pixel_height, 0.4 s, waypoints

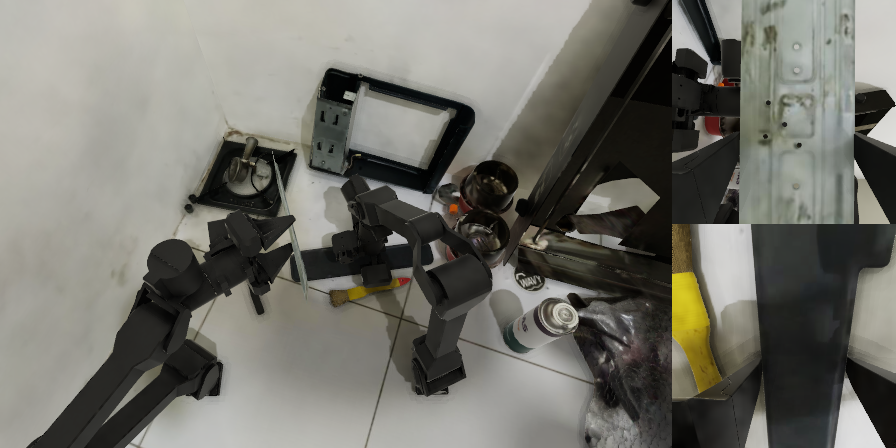R 72 849 370, 1 100 -2, -13 2 99, 57. L -82 569 291, 81 10 59, 7 -100 7, 76. Camera 862, -1 88 48, 100 1 0

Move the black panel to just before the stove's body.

R368234033500500500490 L289236294502500499489
